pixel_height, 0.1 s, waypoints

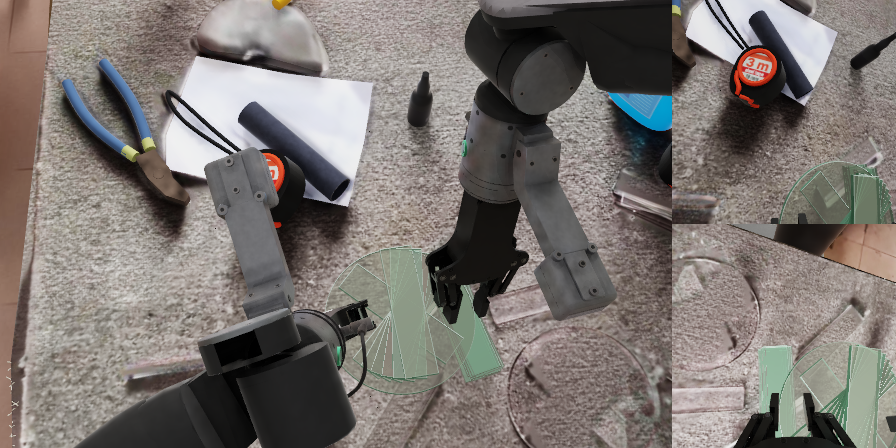R 120 736 238, -7 90 -44, -95 -20 -26, 22. L -4 734 222, 13 90 41, 93 -26 27, 18. Camera 816, 0 92 40, 100 0 0

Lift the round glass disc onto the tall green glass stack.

R500295085499502504497 L390309084501504497497
